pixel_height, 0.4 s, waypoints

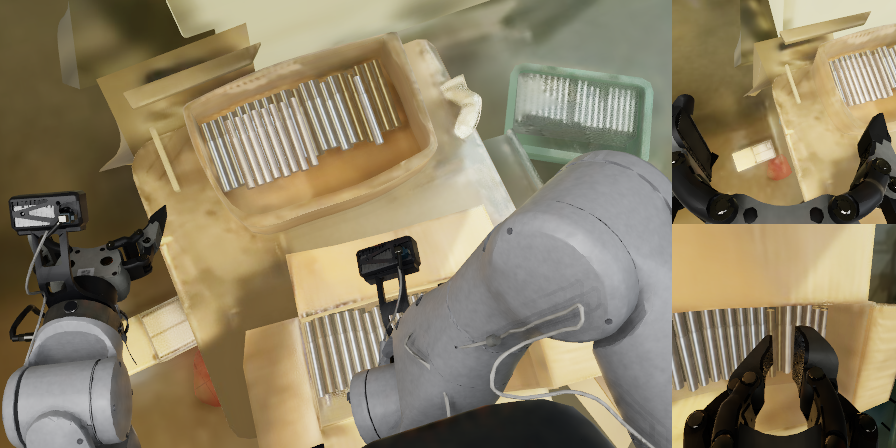R 130 1059 80, 23 86 46, 90 -37 24, 17. L -258 925 169, -7 56 82, 99 -2 10, 121. Camera 1170, 0 99 17, 100 0 0

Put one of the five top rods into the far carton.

R461330051500498494499
